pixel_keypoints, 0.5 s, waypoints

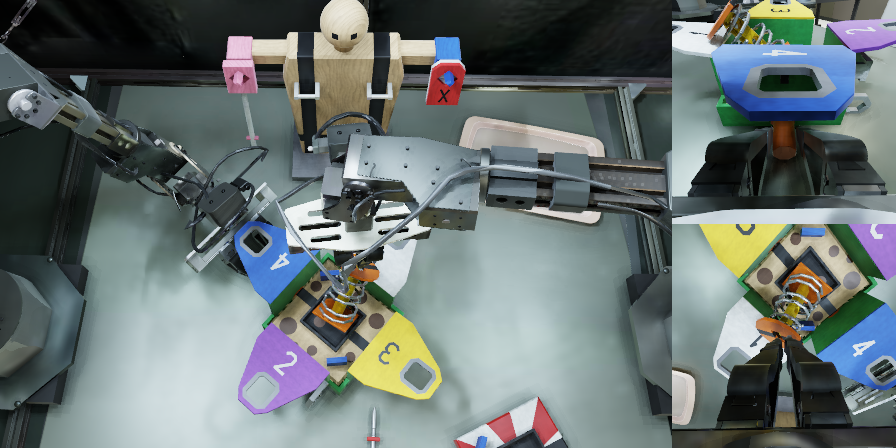R 23 45 706, 1 40 92, -99 10 -4, 0. L -80 72 826, 69 72 8, -67 67 -31, 21. Camera 808, 0 -40 -92

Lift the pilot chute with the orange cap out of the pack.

R536482564539540555523543555 L384484499438585504448570496
